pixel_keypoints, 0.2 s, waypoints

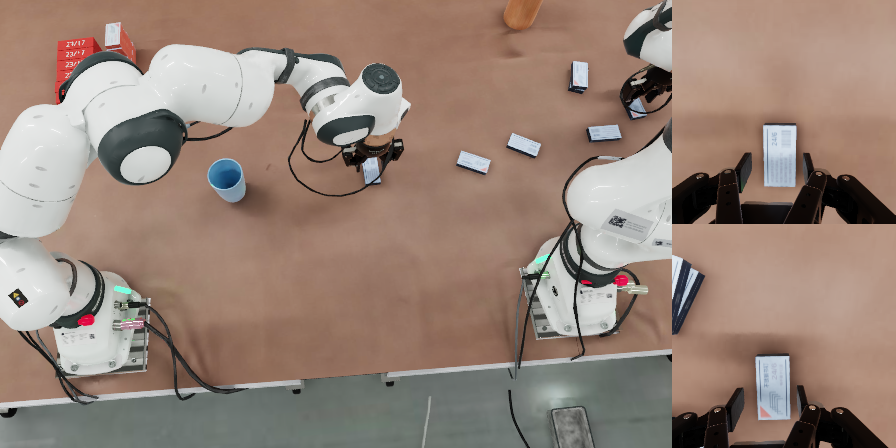R 758 -310 1329, 1 34 94, 98 -20 6, 58. L 83 -140 1276, 1 34 94, 99 -12 3, 58. Camera 1184, -1 -34 -94

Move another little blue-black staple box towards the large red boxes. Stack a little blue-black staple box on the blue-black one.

R824276508784323507811314507 L537382507549415506520419506
